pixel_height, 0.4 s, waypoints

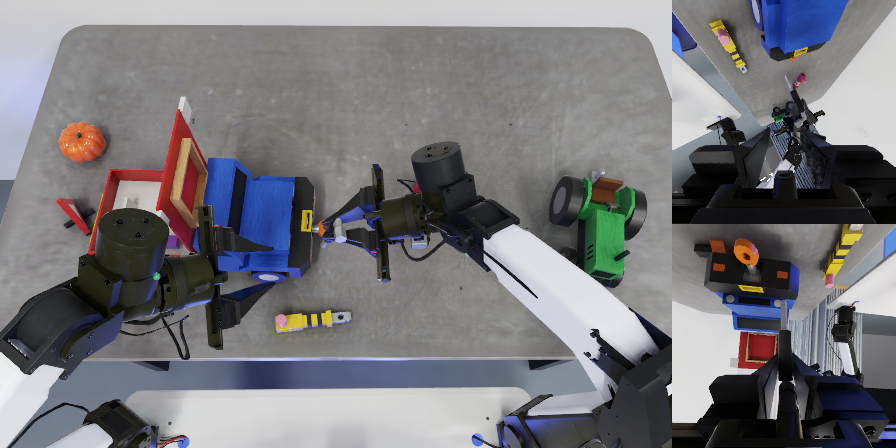R -6 628 270, -91 40 0, 2 5 -100, 17. L -85 571 193, 74 57 35, -6 -47 88, 42. Camera 835, 1 91 41, 100 -1 0

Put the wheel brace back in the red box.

R321251236508492518483 L267272260491504483501
